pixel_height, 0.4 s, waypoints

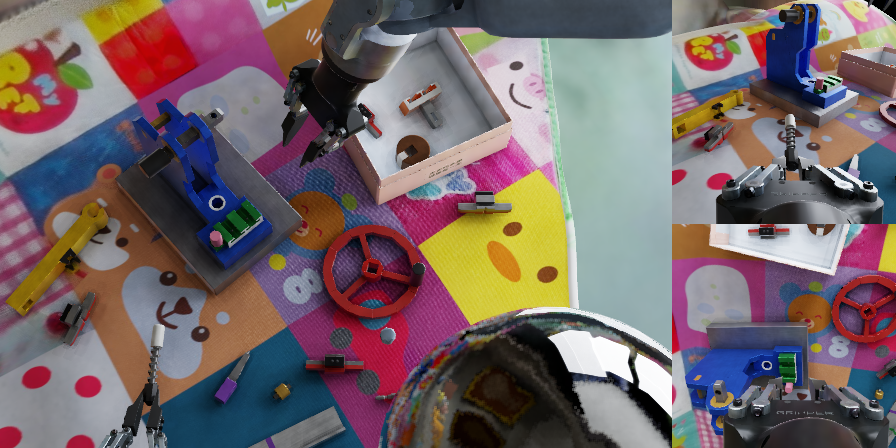R -44 909 469, -35 93 -10, 61 14 -78, 29. L -215 1058 228, 6 43 90, 100 -1 -6, 14. Camera 1113, 0 92 39, 100 0 0

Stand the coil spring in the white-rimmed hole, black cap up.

R328126236503503509501 L147381071511527504486
